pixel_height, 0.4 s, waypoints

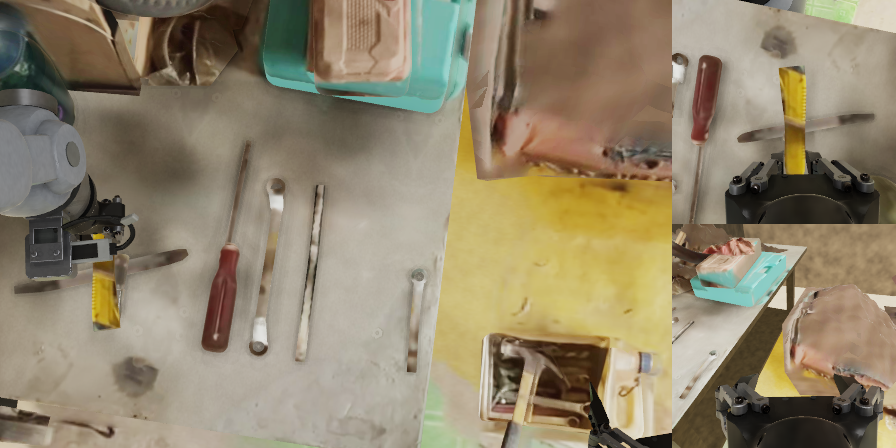R 312 1017 94, -11 58 81, 99 0 14, 90. L -270 1084 260, -1 100 -1, -100 -1 -8, 25. Camera 1165, 0 97 25, 100 0 0

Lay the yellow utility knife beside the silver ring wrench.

L226255082500509499475
